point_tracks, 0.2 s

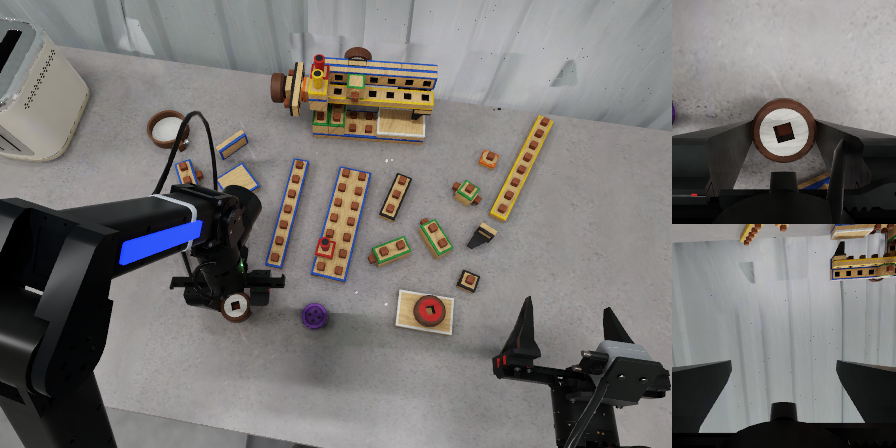R 271 104 504, 12 -87 48, -99 -14 -1, 92. L -166 139 719, -1 63 78, -100 -1 -1, 51. Camera 757, 0 -37 -93
0: (583.6, 425.1, 0.447)
1: (615.4, 319.7, 0.504)
2: (520.6, 306.1, 0.503)
10: (222.4, 267.8, 0.626)
11: (214.9, 307.1, 0.719)
12: (257.8, 307.5, 0.719)

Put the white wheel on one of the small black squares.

0: (583.6, 425.1, 0.447)
1: (615.5, 319.7, 0.504)
2: (520.7, 306.1, 0.503)
10: (222.5, 267.7, 0.626)
11: (227.2, 307.2, 0.719)
12: (245.6, 307.4, 0.720)
